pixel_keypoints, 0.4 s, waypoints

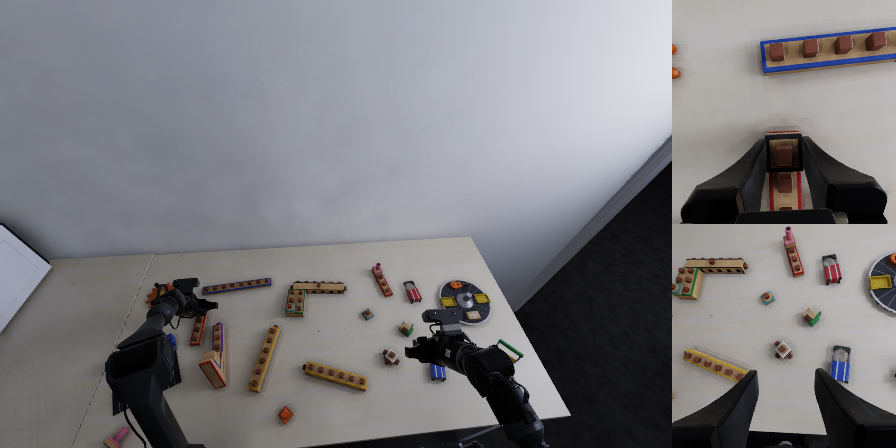R 222 295 698, -18 23 96, 98 2 18, 48. L -475 298 990, -5 36 93, 99 -7 8, 31. Camera 971, 2 -69 -72

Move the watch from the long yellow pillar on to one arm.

R617694500576679499603677501 L350621503370625503358627504
